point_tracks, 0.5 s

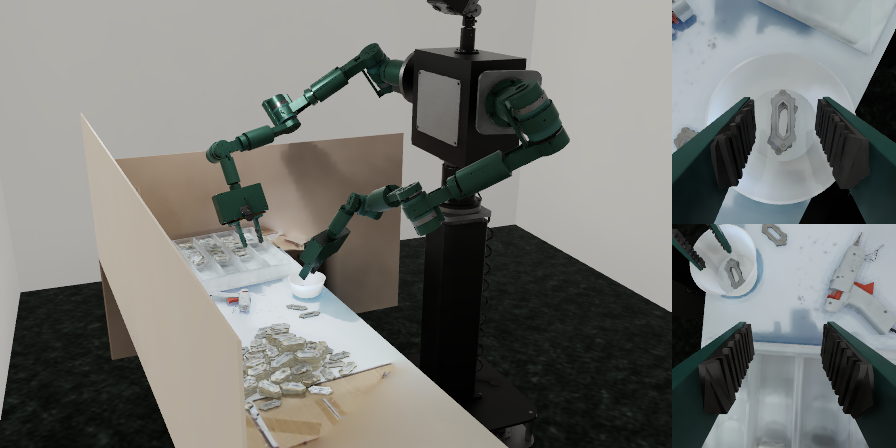R -255 51 2095, 31 95 0, -86 27 -44, 45. L -84 144 2073, -44 70 56, 54 -29 79, 41. Camera 916, 0 -94 -34
0: (240.4, 203.5, 2.096)
1: (262.1, 237.8, 2.110)
2: (242.7, 243.9, 2.081)
10: (325.4, 244.7, 2.005)
11: (313.9, 268.3, 2.097)
12: (302.3, 275.2, 2.049)

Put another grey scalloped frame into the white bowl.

0: (240.5, 203.5, 2.096)
1: (262.2, 237.8, 2.110)
2: (242.6, 243.9, 2.081)
10: (324.5, 239.0, 1.996)
11: (312.6, 263.0, 2.087)
12: (301.4, 269.6, 2.040)
